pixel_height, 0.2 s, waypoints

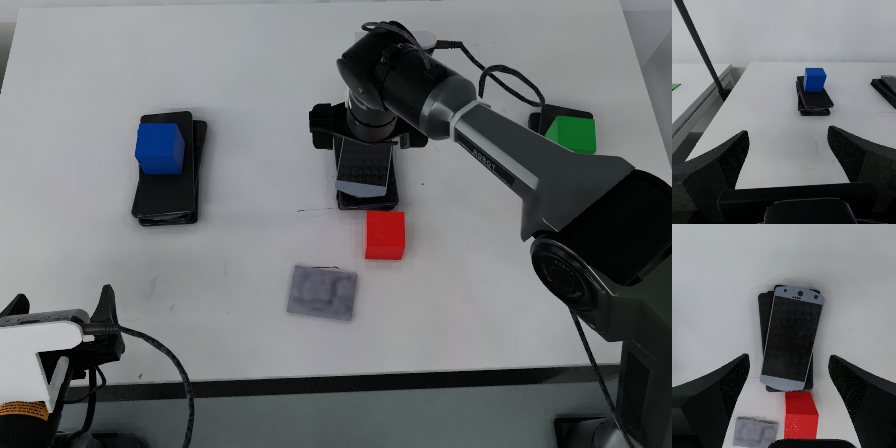R 45 644 397, -1 97 23, 100 0 2, 93. L -295 620 172, -8 41 91, 99 -3 10, 94. Camera 728, 1 92 40, 100 -1 0

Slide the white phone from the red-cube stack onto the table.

R367131093501500502501
